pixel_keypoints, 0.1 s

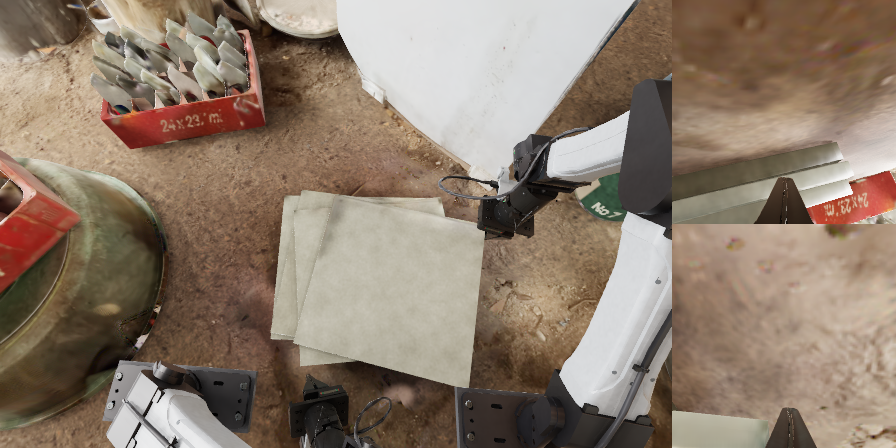R 325 21 749, -10 44 89, 96 27 -3, 0. L -52 307 674, -28 -25 93, -96 7 -27, 0. Camera 776, -3 -39 -92

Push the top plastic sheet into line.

R661455507623493503631496507 L489809500
